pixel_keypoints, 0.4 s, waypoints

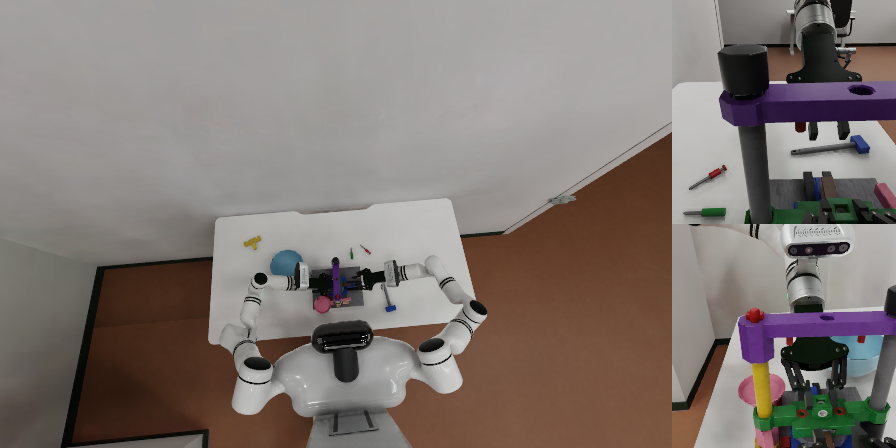R 83 237 1240, -86 24 44, -8 -93 36, 26. L -5 255 1268, 87 12 48, 8 93 -36, 22. Camera 1396, -1 -36 -93

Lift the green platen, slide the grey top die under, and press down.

R547578500521596498519575502 L473589502499599501498580504
